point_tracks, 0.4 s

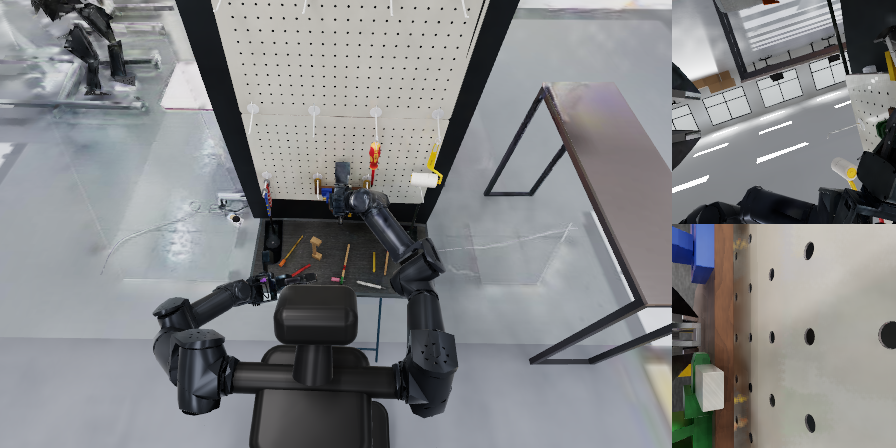R 20 -75 1328, 1 -1 100, 100 4 -1, 17. L -83 187 1271, 97 -22 -11, -17 -25 -95, 24. Camera 1369, 1 -55 -83
0: (341.5, 201.7, 1.208)
1: (336.4, 203.2, 1.328)
2: (346.5, 203.5, 1.327)
10: (278.9, 285.2, 1.284)
11: (310.4, 277.4, 1.251)
12: (313.3, 278.8, 1.292)

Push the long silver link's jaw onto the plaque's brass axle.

0: (341.4, 201.4, 1.208)
1: (334.7, 202.8, 1.328)
2: (348.2, 203.2, 1.327)
10: (278.9, 285.3, 1.284)
11: (310.4, 277.4, 1.250)
12: (313.3, 278.8, 1.292)
